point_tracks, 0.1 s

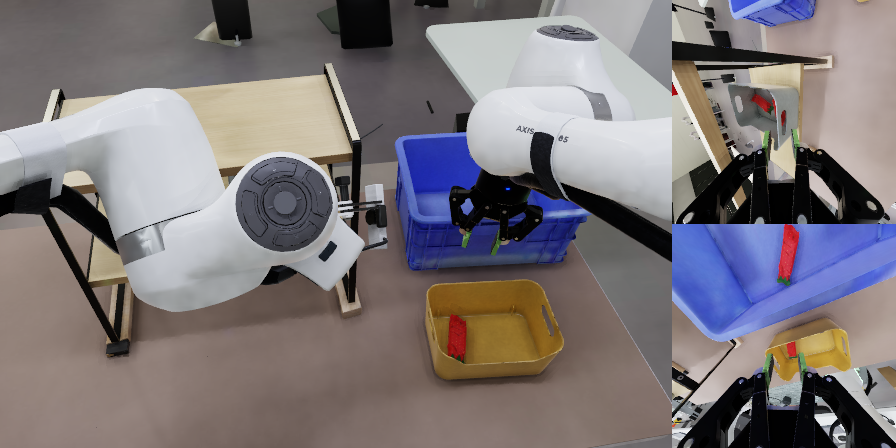R 230 30 853, -8 70 71, 95 26 -14, 42. L -78 -3 720, -11 3 99, 13 99 -2, 36. Camera 806, 0 -69 -73
0: (503.2, 186.3, 0.768)
1: (460.8, 237.8, 0.857)
2: (499.7, 248.1, 0.848)
10: (278.3, 217.7, 0.601)
11: (280.3, 242.1, 0.720)
12: (275.2, 201.0, 0.721)

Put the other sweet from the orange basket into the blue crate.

0: (504.9, 209.9, 0.758)
1: (460.8, 258.6, 0.848)
2: (499.5, 269.4, 0.840)
10: (278.4, 217.5, 0.601)
11: (280.4, 242.1, 0.720)
12: (275.3, 200.9, 0.721)
